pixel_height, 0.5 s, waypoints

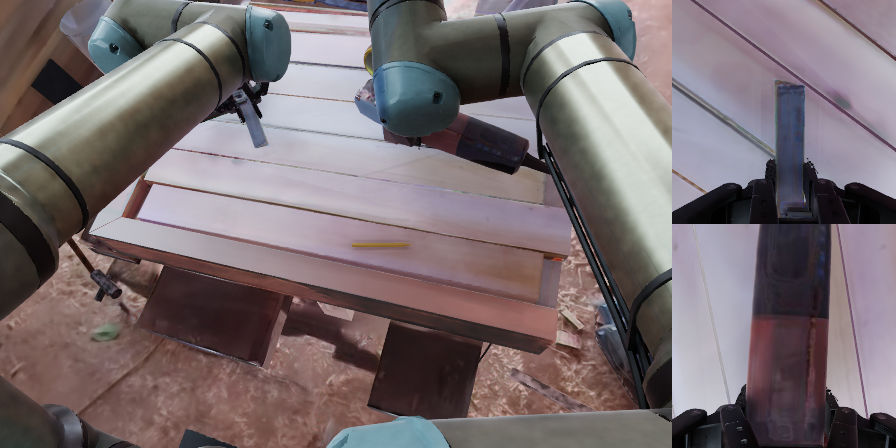R 39 598 456, 8 99 11, -46 13 -88, 56. L -252 622 538, 2 100 0, -94 2 -34, 24. Camera 768, -14 89 44, 99 16 0

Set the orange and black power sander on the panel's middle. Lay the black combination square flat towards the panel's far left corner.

R401120168499484501460 L243106142499514500476
